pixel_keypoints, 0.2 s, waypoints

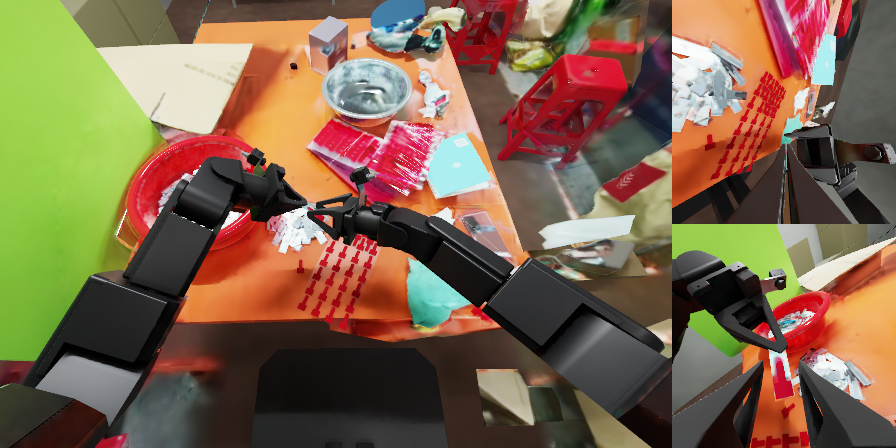R -39 -28 554, -93 -20 31, 37 -48 80, 41. L -70 -45 553, 74 14 65, 61 -53 -58, 1. Base. Camera 642, -1 -49 -87

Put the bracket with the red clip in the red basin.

R567509464500502461512479473 L403438486463457492458464486 B500500500
